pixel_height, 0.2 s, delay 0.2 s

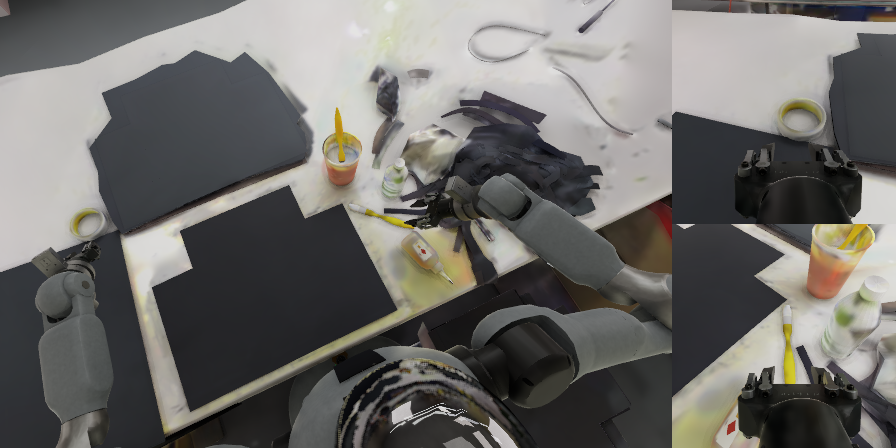R 208 973 404, -52 83 22, 39 0 92, 52. L -698 977 306, -46 68 57, 78 1 62, 49. Camera 1056, 0 93 36, 100 0 0

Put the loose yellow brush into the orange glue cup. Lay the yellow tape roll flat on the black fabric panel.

R406214079499498498497 L076242071498495498497
